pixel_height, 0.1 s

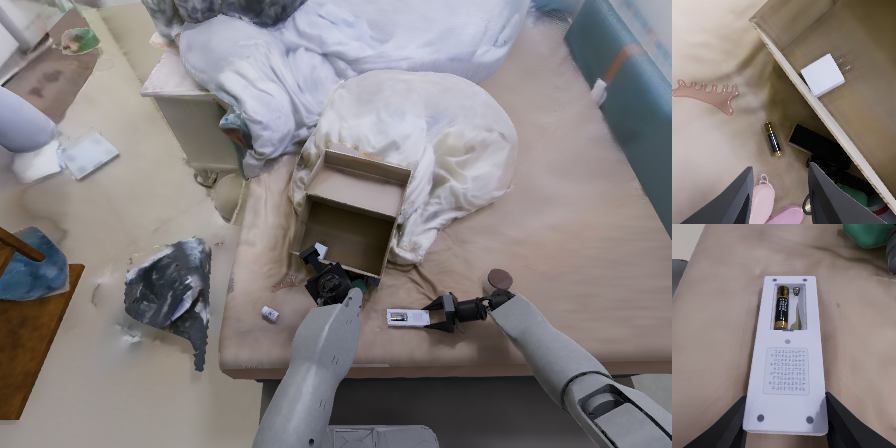R 269 961 288, -85 53 -1, -1 -1 100, 45. L -37 840 364, -26 78 57, 81 -14 57, 34. Base. Camera 976, 0 84 54, 100 0 0

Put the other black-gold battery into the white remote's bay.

R427318013498500500487 L324278129502495497501 B500500500
